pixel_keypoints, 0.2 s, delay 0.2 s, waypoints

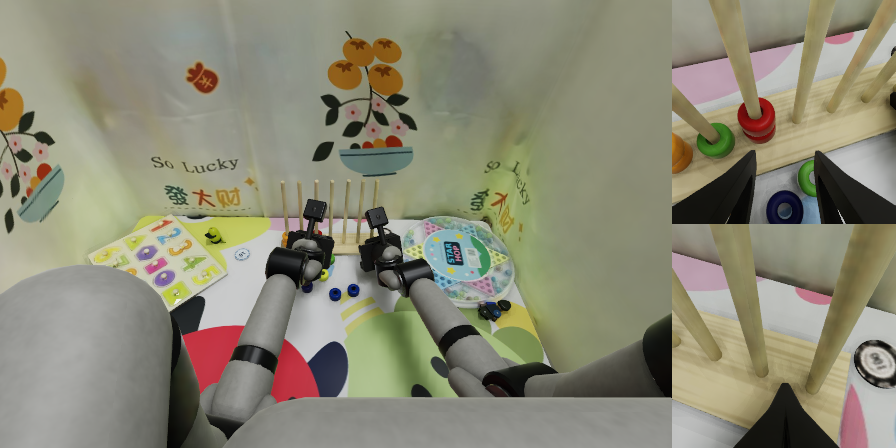R 80 52 853, -30 -19 93, 93 -25 25, 0. L -40 48 802, 21 -10 97, 96 20 -19, 36. Base. Camera 667, 1 -70 -71

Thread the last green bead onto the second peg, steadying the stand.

R552545496527527496535524496 L472523491501530487483520492 B499500500
